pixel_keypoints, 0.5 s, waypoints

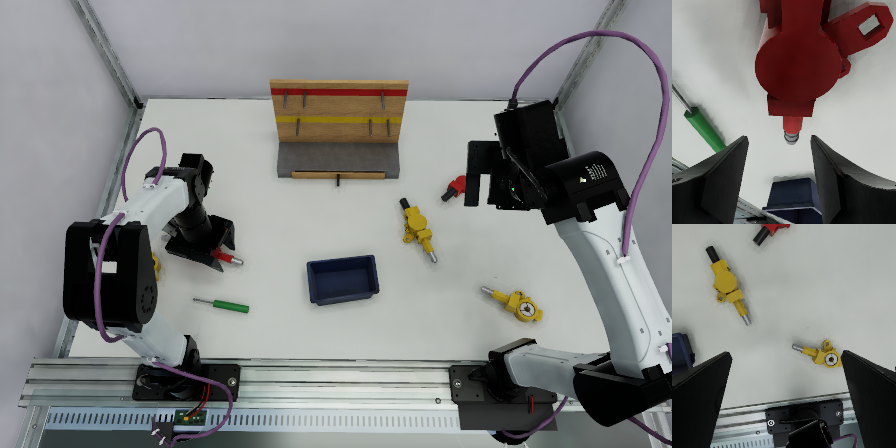R 277 -51 767, 13 -19 97, 99 5 -13, 90. L -243 70 981, -2 52 85, 32 -80 50, 54. Camera 938, 0 -50 -87

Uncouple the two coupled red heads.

R683471500 L381511523400531520387570527
